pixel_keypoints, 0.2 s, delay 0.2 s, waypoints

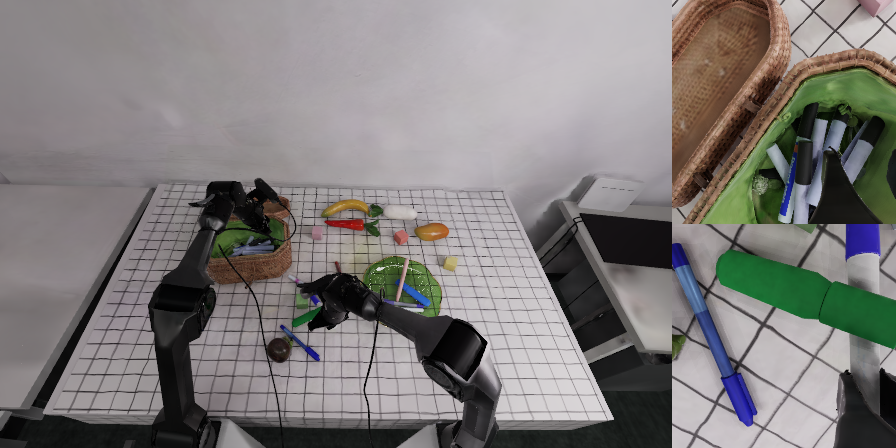R -12 264 853, -10 54 83, 84 -40 36, 15. L -218 0 919, 15 32 94, 69 65 -33, 31. Camera 894, 3 -63 -78

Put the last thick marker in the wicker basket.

R508633457502662459508656453 L410478501431507503422494499
